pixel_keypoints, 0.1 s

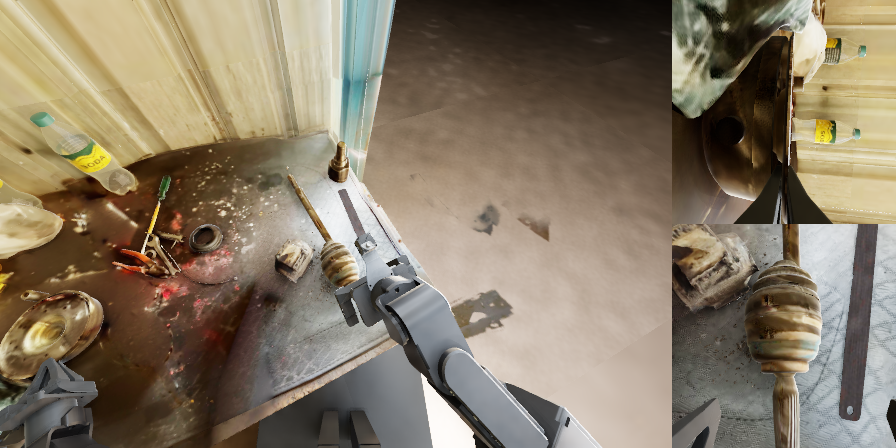R 58 113 450, -26 -1 97, 88 -41 23, 99. L -553 273 437, -65 -60 47, -7 -57 -82, 3. Base. Camera 572, 0 -50 -87

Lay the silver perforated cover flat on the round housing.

R560615500502607498555563502 L220801504212706510221707499
